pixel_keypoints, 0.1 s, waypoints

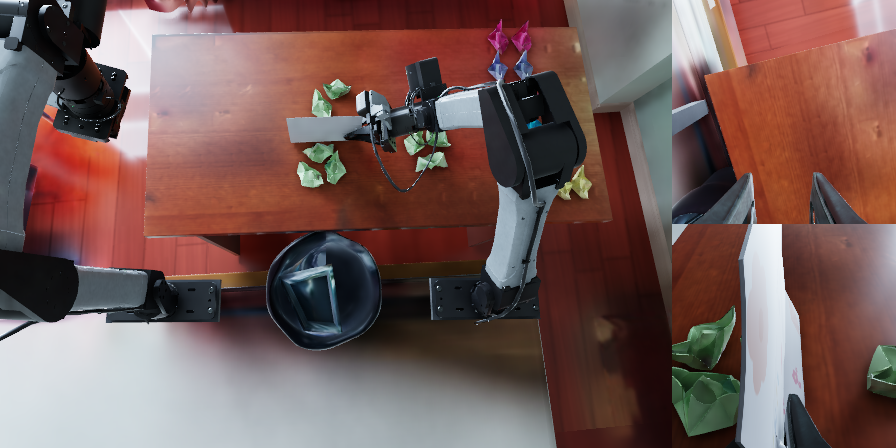R 31 -190 851, -92 15 37, -7 -97 23, 8. L -344 -153 612, -24 15 96, 17 -97 19, 29. Camera 867, 3 -18 -98

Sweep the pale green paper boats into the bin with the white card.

R568364483513389487513377484 L248295499282328500272375499
